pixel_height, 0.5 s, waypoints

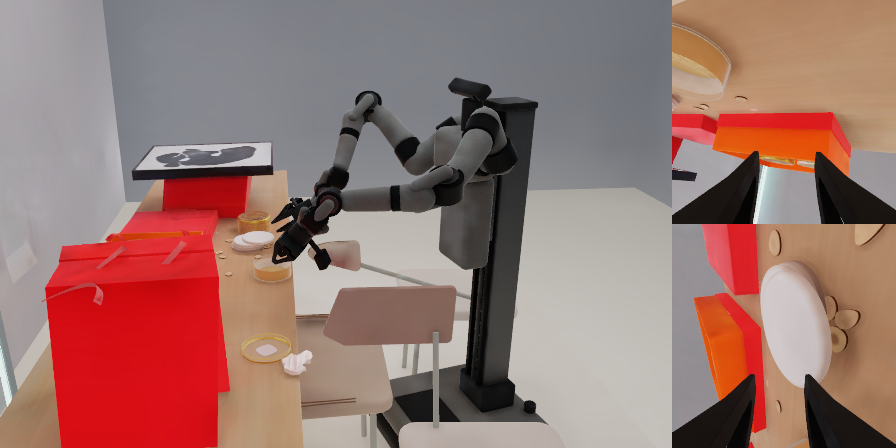R -191 730 1984, -88 47 -11, 46 88 5, 30. L -152 672 1591, -58 74 33, -33 16 -93, 35. Camera 804, 0 34 94, 100 0 0

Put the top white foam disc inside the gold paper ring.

R280230058498502511501 L279257132500500500502
